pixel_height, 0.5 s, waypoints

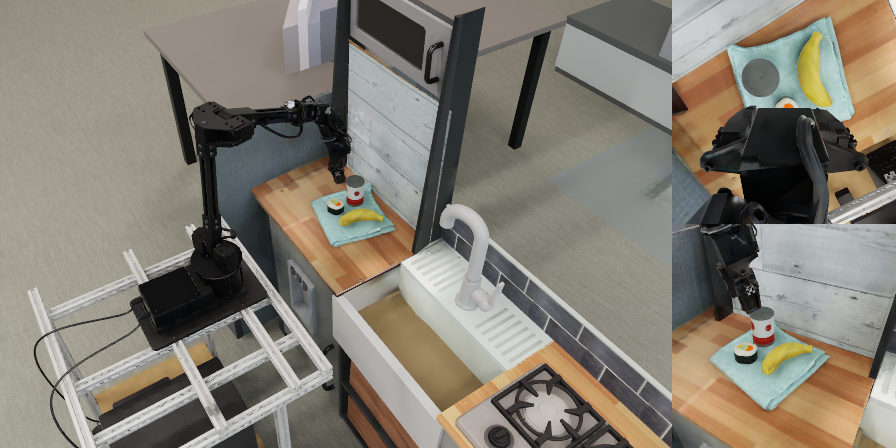R 4 819 1015, 24 97 0, 5 -1 -100, 49. Camera 945, 0 70 72, 100 0 0

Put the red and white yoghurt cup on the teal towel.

R338169128503501499501
